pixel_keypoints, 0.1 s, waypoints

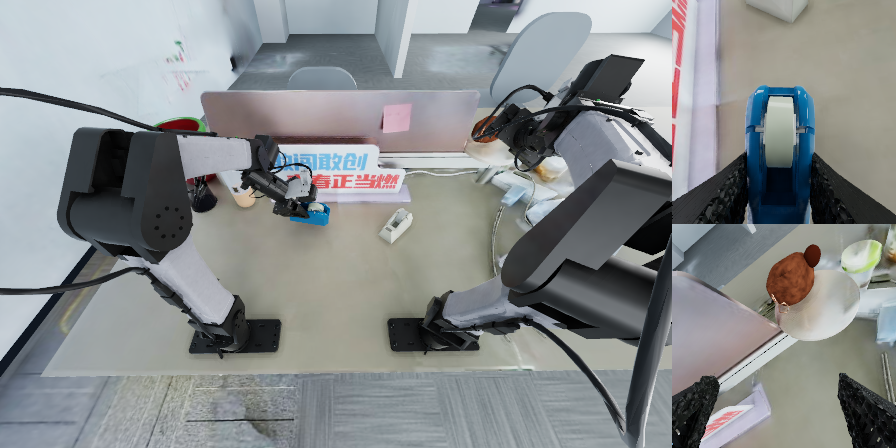R 415 -210 510, 18 -34 92, 81 58 5, 92. L -83 -42 611, 63 43 64, -13 88 -46, 42. Camera 558, 0 -59 -81

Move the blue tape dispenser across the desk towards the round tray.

R713350582659337561695373564 L442455512474497505475488477
